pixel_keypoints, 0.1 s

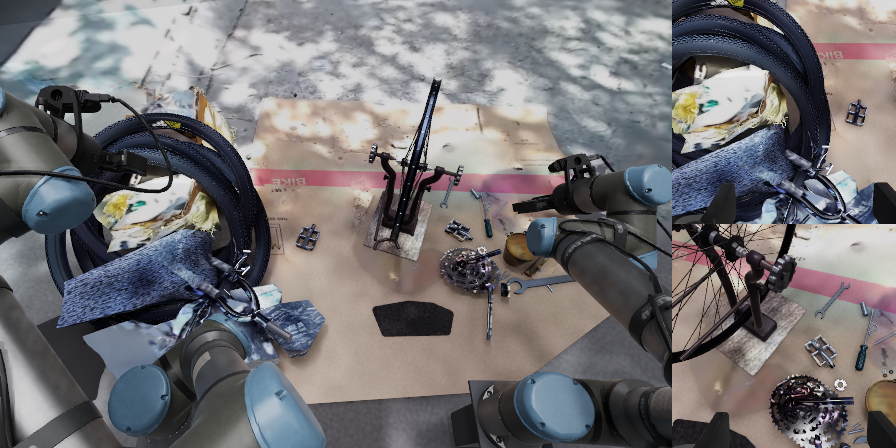R 500 -52 960, -21 4 98, 95 -22 21, 87. L -415 -102 718, 2 8 100, 100 0 -2, 88. Camera 1313, 0 -55 -84

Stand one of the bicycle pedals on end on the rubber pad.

R716475587666488574695472577
